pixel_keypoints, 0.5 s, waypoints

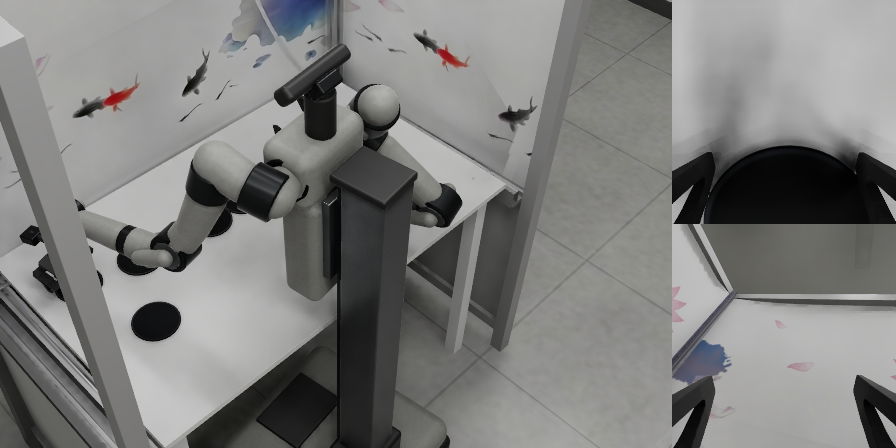R -106 -248 1920, -50 -56 -66, 49 -81 31, 89. L -648 123 2046, -27 56 78, 46 -64 61, 89. Base. Camera 1573, 0 -69 -72

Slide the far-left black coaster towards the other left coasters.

R480384500441361501464308499 L238540497250559496222603498 B500500500
